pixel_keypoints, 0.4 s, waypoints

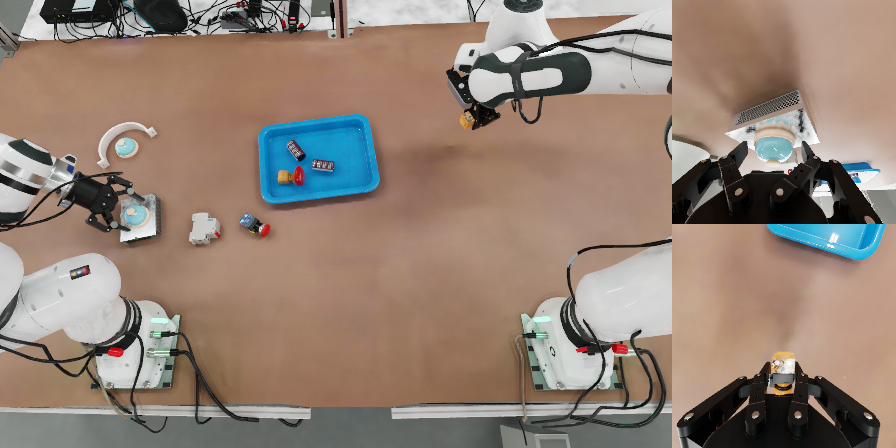R 363 -279 1068, 5 38 92, -39 -84 37, 40. L -547 -23 1101, 63 43 65, 25 -90 35, 88. Camera 1029, -6 -38 -92

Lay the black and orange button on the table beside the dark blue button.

R592339459587387470582380456 L258457500309464499295512501
